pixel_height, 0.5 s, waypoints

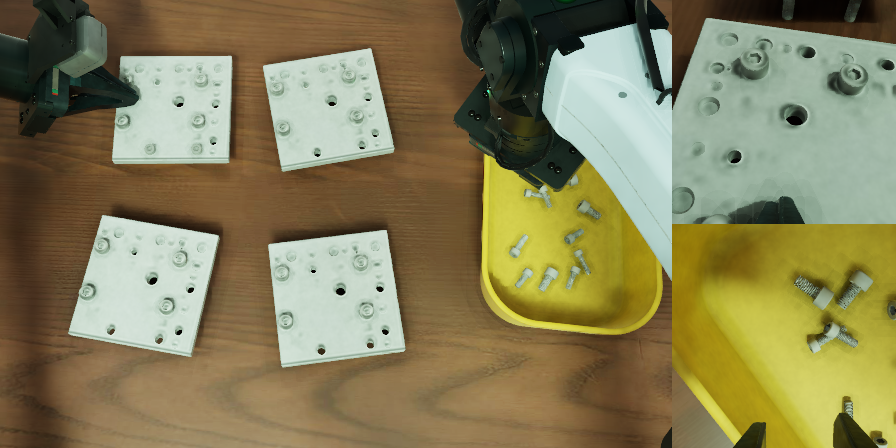R 183 605 261, 21 97 12, 77 -8 -63, 23. L -200 664 343, 81 59 6, 11 -5 -99, 0. Camera 712, 2 95 30, 100 -2 0

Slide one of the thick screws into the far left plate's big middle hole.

R593139103497545520501 L121109034496501504500
